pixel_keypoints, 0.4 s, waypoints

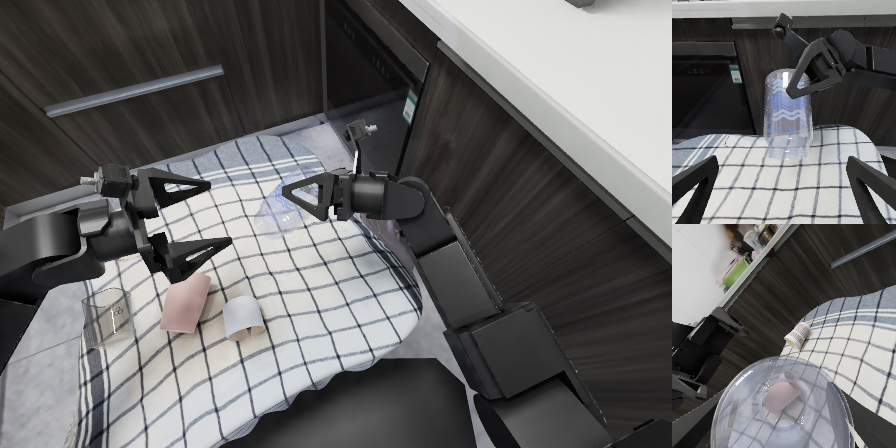R -58 -56 468, -97 -11 23, 25 -24 94, 67. L -173 -15 417, 86 -25 45, 45 78 -42, 98. Base. Camera 615, 0 -50 -87

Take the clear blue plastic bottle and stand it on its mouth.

R514463528436482605461454558 L260519480379538480355435486 B500500500
